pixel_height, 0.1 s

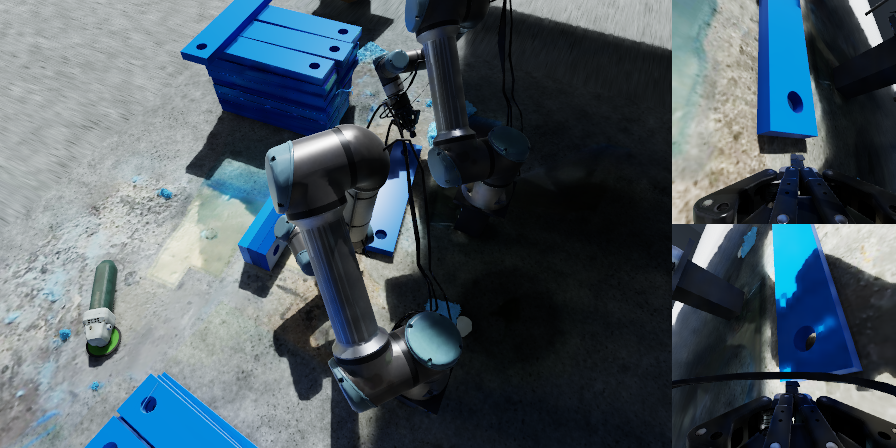R 307 1149 1192, 42 66 -62, -66 69 28, 0. L 85 1151 658, 74 66 13, 67 -69 -28, 0. Camera 1212, 0 83 55, 100 0 0

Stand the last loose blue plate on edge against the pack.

R414135060499500497499 L364251059499500497501
